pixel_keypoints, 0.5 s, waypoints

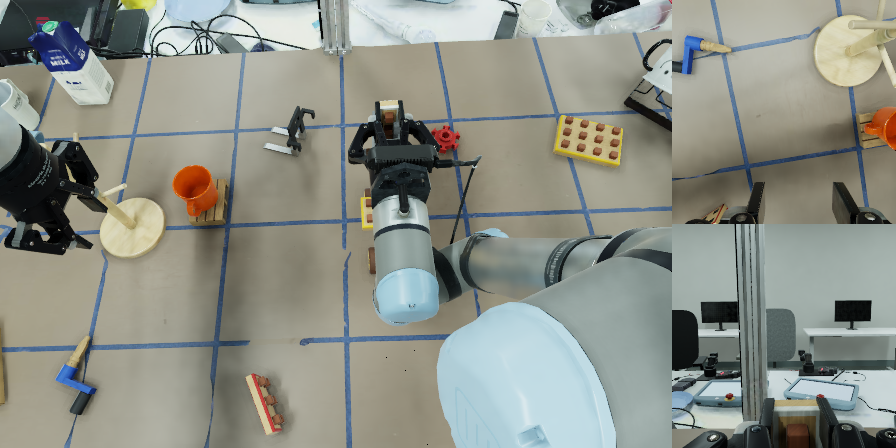R 83 -177 672, -3 -90 43, 100 -4 -3, 32. L -320 1 561, 5 42 91, 15 -90 41, 49. Camera 802, -5 -42 -91

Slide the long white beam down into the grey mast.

R559433509546335508559334509 L190430499265464501244541497
